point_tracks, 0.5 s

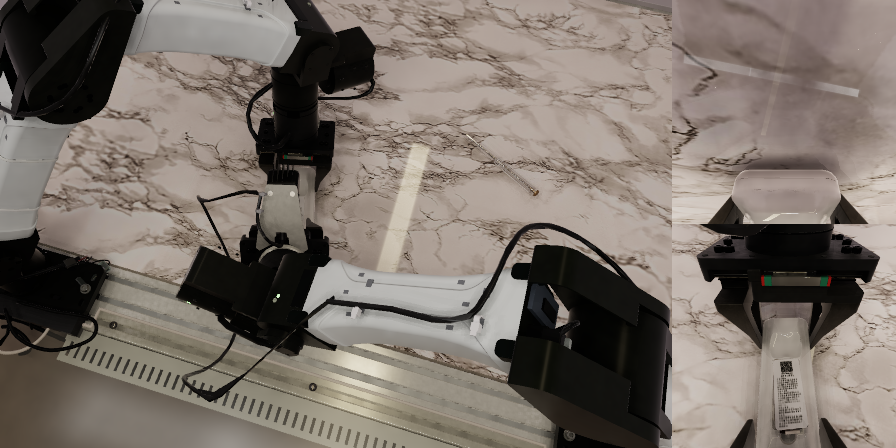R -58 3 694, 1 -50 86, 100 2 0, 40. L -56 -60 772, -3 68 73, 100 5 0, 51. Camera 701, 2 -40 -92
0: (282.2, 281.3, 0.590)
1: (268.5, 225.9, 0.694)
2: (314.3, 226.8, 0.694)
10: (295.8, 113.6, 0.684)
11: (322.2, 183.7, 0.772)
12: (273.2, 181.5, 0.772)

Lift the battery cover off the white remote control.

0: (292.2, 284.6, 0.615)
1: (272.3, 230.8, 0.717)
2: (317.3, 228.8, 0.718)
10: (296.0, 119.7, 0.688)
11: (312.7, 189.7, 0.774)
12: (278.5, 187.3, 0.774)
